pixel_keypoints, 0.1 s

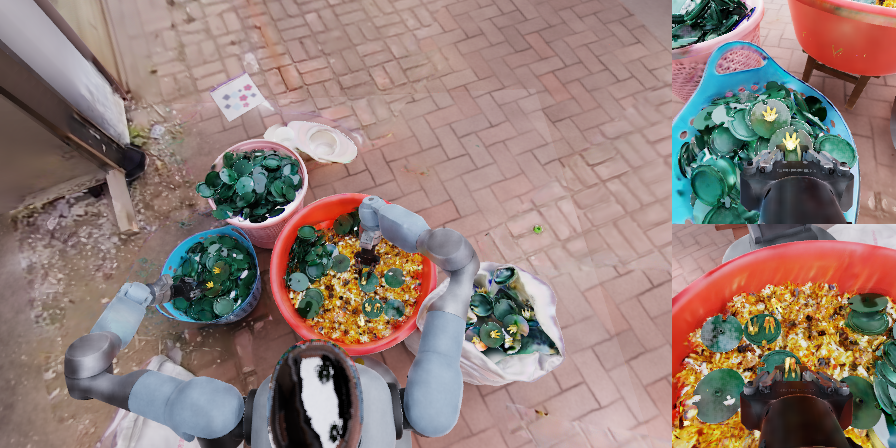R 102 204 1385, -7 82 57, -96 -21 20, 22. L -489 238 1451, 51 2 86, 54 77 -34, 20. Camera 1774, -1 -40 -92

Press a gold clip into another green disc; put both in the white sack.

R531545500530584502525582498 L347599500374597503372590498
